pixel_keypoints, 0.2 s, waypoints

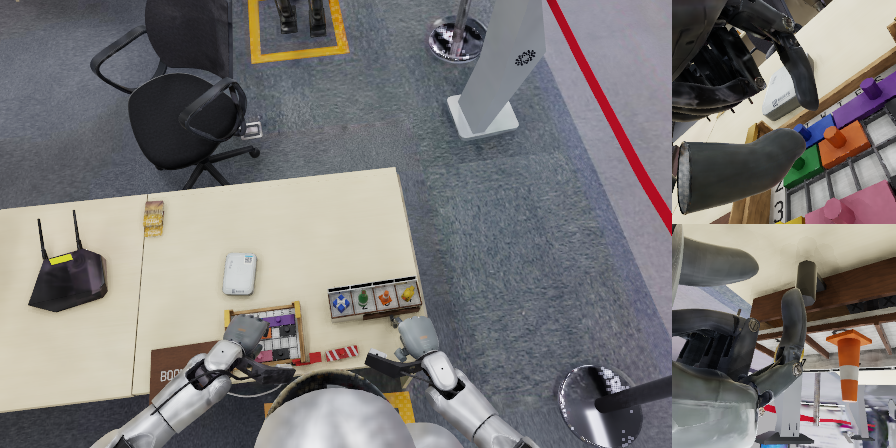R 165 286 1266, -15 28 95, -52 -83 17, 20, tips -43 150 33, -11 170 84, -19 120 31, -40 123 35, -59 115 34. L -187 298 1229, -6 38 92, -36 86 -37, 20, tips 44 -120 84, 40 -148 118, 16 -111 61, -1 -116 67, -23 -112 66. Camera 1305, -2 -46 -89

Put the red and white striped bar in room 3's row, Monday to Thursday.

R580619480569649473558626478t500500500i500499500 L446669500441689501452666502t500500499i500501500m500500500
